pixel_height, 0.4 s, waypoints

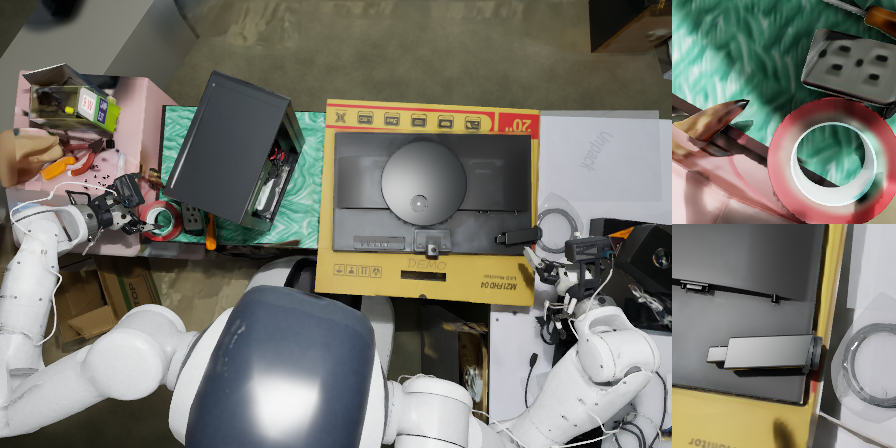R 431 902 15, -12 60 79, 99 2 14, 120. L -465 1041 118, 56 74 36, 43 11 -90, 120. Camera 1182, -2 100 6, 100 2 0

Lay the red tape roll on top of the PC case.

L152219092484523509500
